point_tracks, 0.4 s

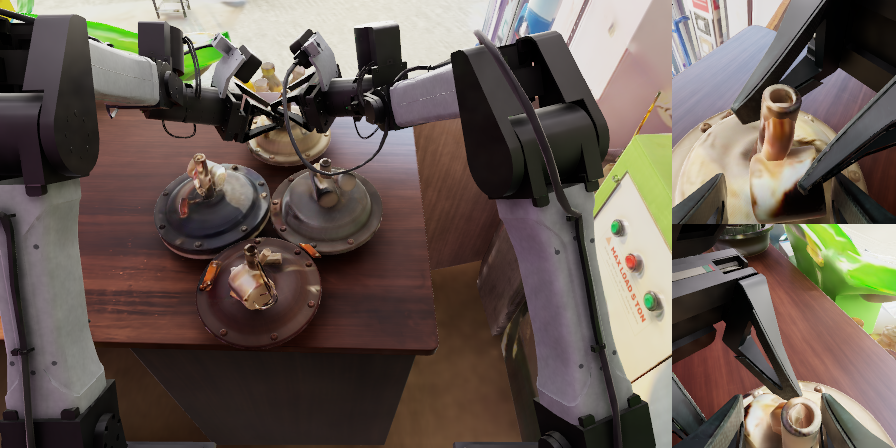R -85 -202 735, -90 -9 44, 36 -71 60, 38. L -110 -182 747, 82 -2 57, 46 61 -64, 51. Camera 556, 0 -62 -78
0: (350.8, 97.5, 0.683)
1: (275.8, 110.2, 0.718)
2: (291.2, 90.7, 0.753)
10: (197.4, 104.7, 0.678)
11: (277.8, 124.0, 0.724)
12: (261.9, 104.6, 0.770)

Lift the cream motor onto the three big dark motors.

0: (349.4, 96.0, 0.687)
1: (275.6, 108.0, 0.724)
2: (291.6, 88.8, 0.759)
10: (203.1, 107.3, 0.680)
11: (282.8, 127.9, 0.726)
12: (266.6, 108.6, 0.773)
